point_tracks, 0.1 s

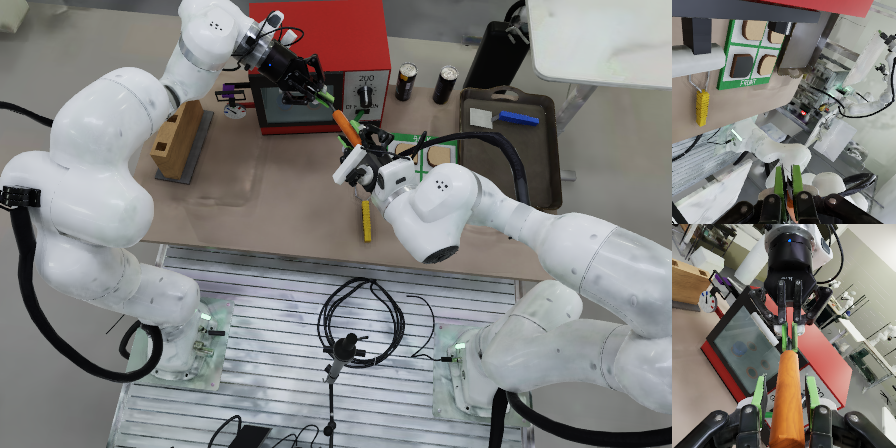R 30 -195 994, -45 -74 50, 59 -66 -46, 37. L -20 -279 1044, 80 50 34, 60 -64 -48, 5. Camera 1170, 2 -39 -92
0: (377.8, 171.3, 0.934)
1: (342.2, 142.8, 1.007)
2: (358.2, 122.8, 0.981)
10: (282.3, 67.3, 1.004)
11: (330.3, 95.7, 1.038)
12: (323.6, 104.4, 1.050)

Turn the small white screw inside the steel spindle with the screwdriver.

0: (377.8, 171.2, 0.934)
1: (347.3, 136.4, 0.999)
2: (352.9, 129.4, 0.989)
10: (282.3, 67.3, 1.004)
11: (329.6, 96.6, 1.039)
12: (324.3, 103.4, 1.049)
